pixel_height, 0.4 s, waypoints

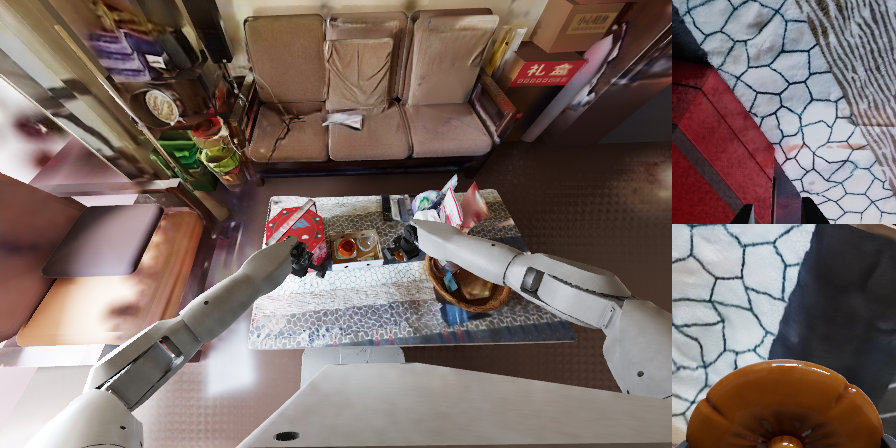R 287 910 389, 0 100 -1, -42 1 91, 64. L -148 825 282, -1 100 0, -39 0 -92, 17. Base. Camera 1035, -2 86 52, 100 2 0

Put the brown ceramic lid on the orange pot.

R371245140500489501494 L304270210500500500501 B500500500
